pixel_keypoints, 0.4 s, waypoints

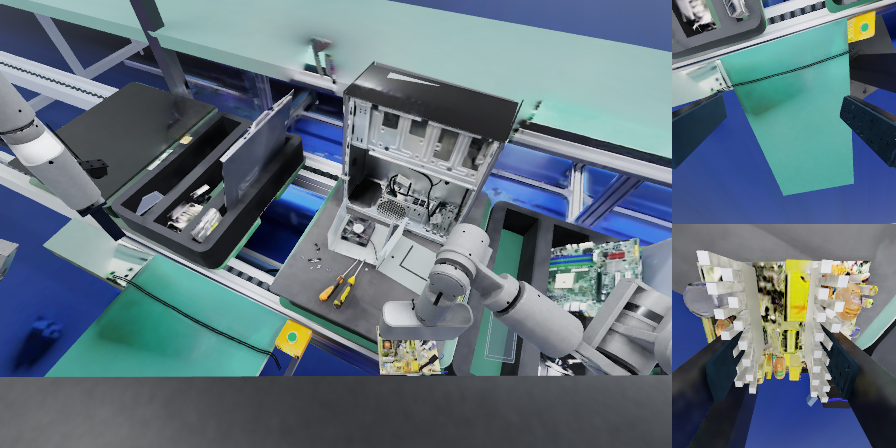R 168 271 731, 0 59 81, 100 0 0, 49. L -421 -11 577, 1 62 78, 75 51 -42, 94. Base. Camera 788, 0 -59 -81

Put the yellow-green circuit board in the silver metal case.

R586643478563669482587671479 L223416500283516500255468500 B500500500
